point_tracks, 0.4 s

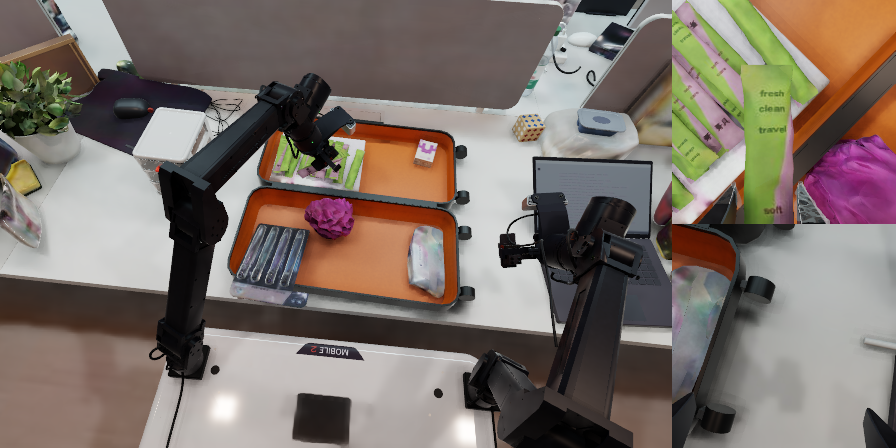R 375 43 749, -6 -5 100, 100 -5 6, 88. L -28 -151 894, 29 27 92, 60 69 -40, 25. Camera 842, 2 -52 -85
0: (563.6, 253.1, 0.630)
1: (497.5, 246.8, 0.746)
2: (549.8, 243.9, 0.752)
10: (305.6, 136.1, 0.784)
11: (329.8, 166.8, 0.885)
12: (318.6, 154.8, 0.903)

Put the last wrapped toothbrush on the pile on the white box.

0: (563.5, 253.1, 0.630)
1: (497.5, 246.8, 0.746)
2: (549.8, 244.0, 0.752)
10: (292.0, 125.0, 0.857)
11: (308.1, 142.6, 0.973)
12: (301.1, 140.2, 0.977)
